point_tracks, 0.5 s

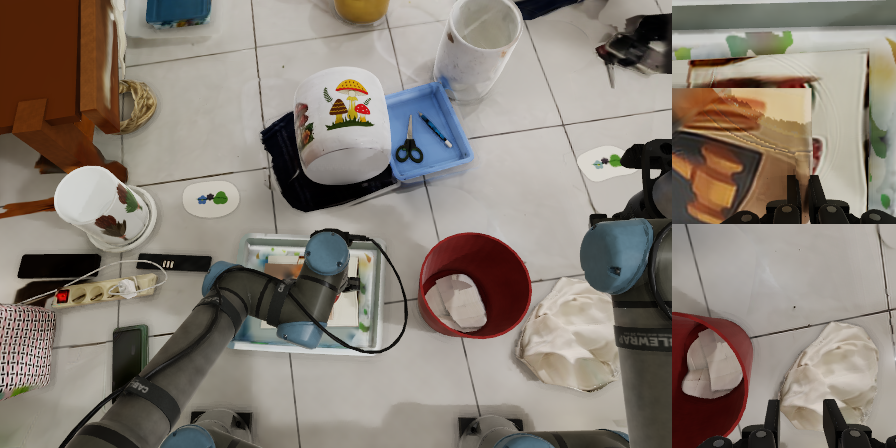R 454 27 744, 3 33 94, 100 3 -5, 32. L -9 152 1041, 3 32 95, 100 4 -5, 9. Camera 1117, -4 -33 -94
0: (653.8, 215.3, 0.631)
1: (592.2, 239.8, 0.746)
2: (623.9, 240.8, 0.743)
10: (329.8, 278.5, 0.928)
11: (338.3, 289.4, 1.041)
12: (326.0, 288.8, 1.042)

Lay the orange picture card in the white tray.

0: (653.8, 215.3, 0.631)
1: (592.1, 239.8, 0.745)
2: (623.8, 240.8, 0.743)
10: (343.6, 282.1, 0.956)
11: (348.6, 292.4, 1.069)
12: (340.3, 292.0, 1.070)
